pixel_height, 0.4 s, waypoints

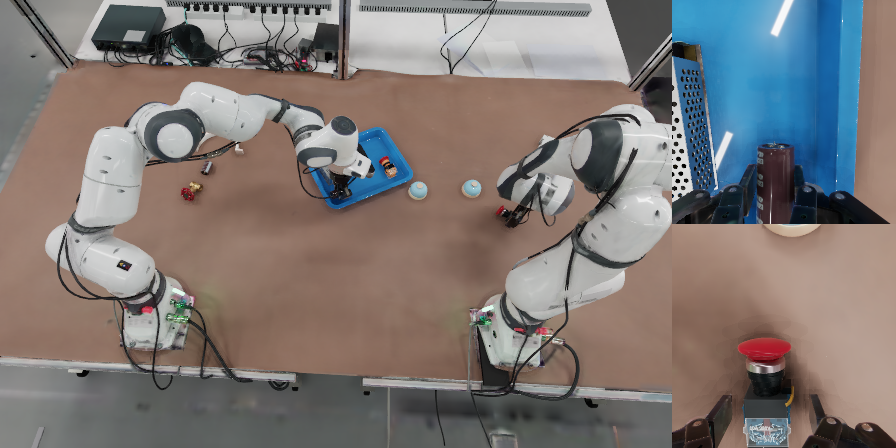R 608 1167 615, 0 100 -1, 61 0 79, 63. L 16 1158 708, -1 100 0, 41 1 -91, 30. Camera 1182, 0 89 45, 100 0 0

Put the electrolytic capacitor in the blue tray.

R514218015499500500501 L341193019500500499471
